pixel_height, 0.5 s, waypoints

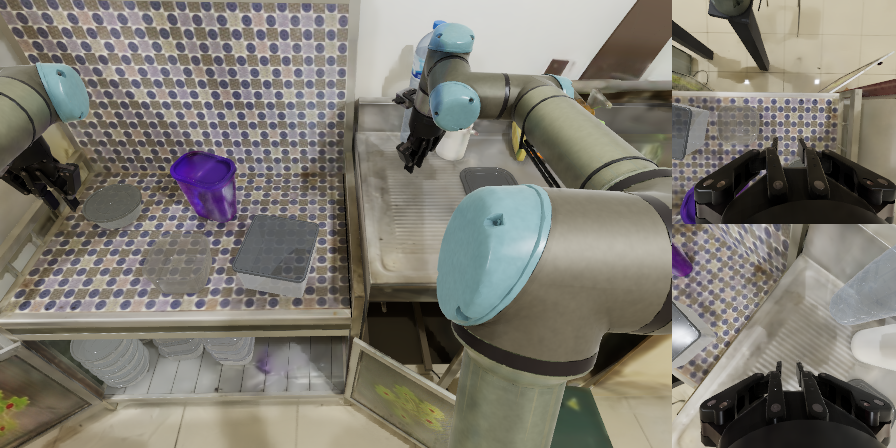R 201 550 709, -2 99 14, 80 -7 59, 26. L -537 517 525, 2 100 -1, -100 2 -3, 35. Camera 773, 1 73 68, 100 -2 0

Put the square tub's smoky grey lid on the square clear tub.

R471166222484572503499 L062203258500500500501
